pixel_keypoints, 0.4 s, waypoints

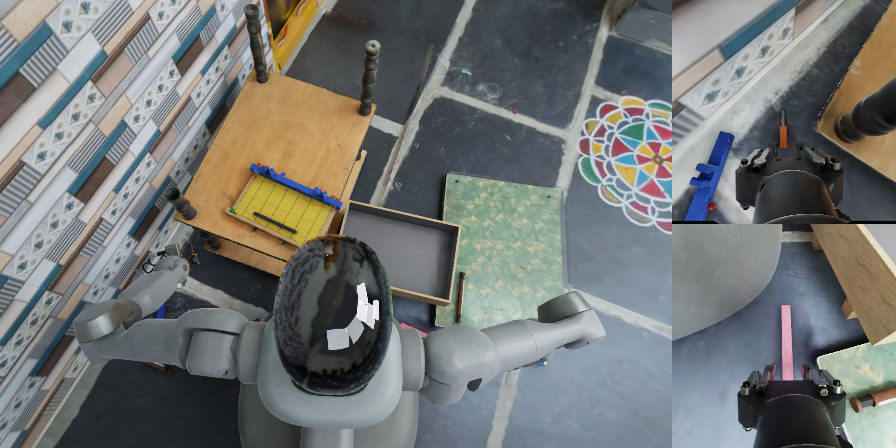R 361 421 1453, -48 11 87, 41 -84 34, 39. L -555 131 1549, -13 -6 99, 96 -25 11, 25. Camera 1533, 2 -36 -93

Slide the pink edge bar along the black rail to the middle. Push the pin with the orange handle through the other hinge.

R619677514592684512598657514 L351555515363547514354550514
